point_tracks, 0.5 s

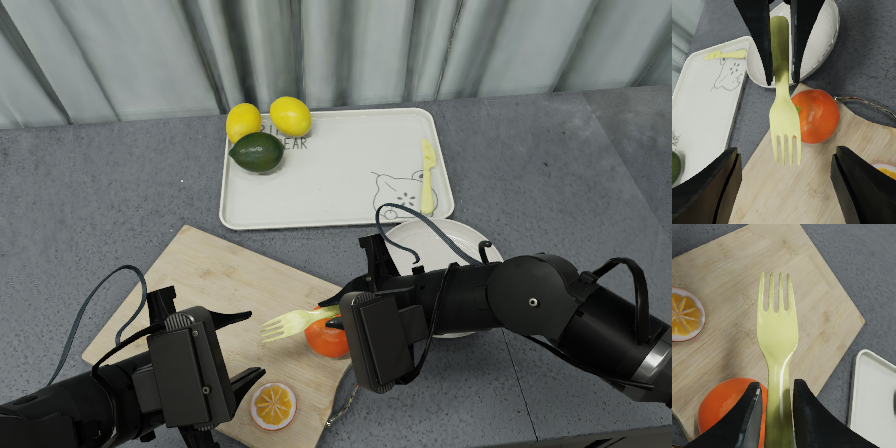R -1 92 534, -74 19 65, -26 -97 -1, 12. L -86 114 472, 57 -13 81, 24 97 -1, 45. Camera 638, 0 -59 -81
0: (433.2, 301.3, 0.456)
1: (339.0, 325.8, 0.534)
2: (331.3, 296.8, 0.534)
10: (126.6, 399.9, 0.375)
11: (251.7, 380.4, 0.472)
12: (234.9, 312.6, 0.473)

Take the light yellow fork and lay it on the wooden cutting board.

0: (433.2, 301.1, 0.456)
1: (337.6, 320.5, 0.534)
2: (332.7, 302.2, 0.534)
10: (191.5, 373.7, 0.429)
11: (290.9, 357.3, 0.527)
12: (273.6, 297.9, 0.527)
